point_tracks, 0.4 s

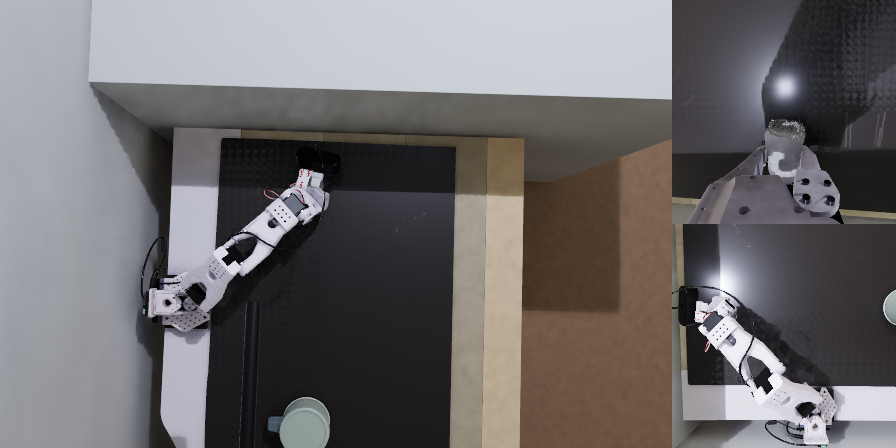R -42 -57 1382, 22 -15 96, -96 -21 18, 24. Camera 1394, 0 -5 -100
0: (296.9, 201.8, 1.266)
1: (324.8, 196.4, 1.378)
2: (302.7, 191.8, 1.386)

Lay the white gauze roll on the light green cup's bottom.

0: (296.2, 206.3, 1.245)
1: (323.2, 198.8, 1.356)
2: (306.2, 195.1, 1.363)
